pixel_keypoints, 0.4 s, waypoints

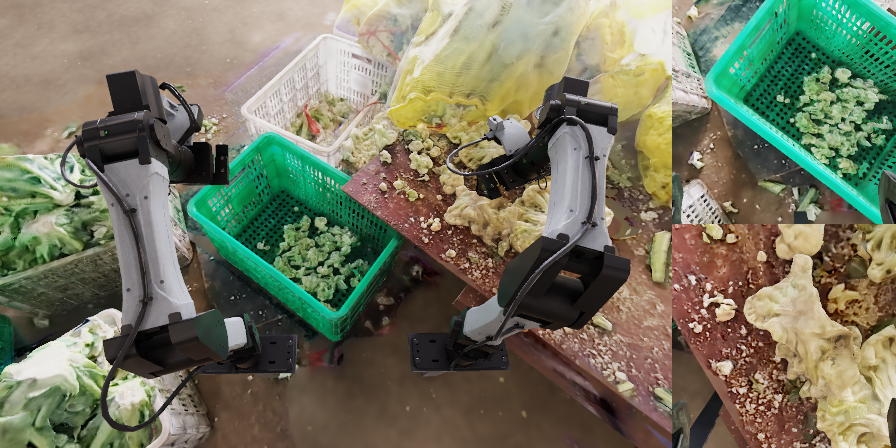R 338 -87 742, -5 23 97, 92 -37 14, 98. L -252 -97 661, -1 -1 100, 100 -2 1, 98. Camera 835, -2 -47 -88

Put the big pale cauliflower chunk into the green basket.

R679424690644494634663441668
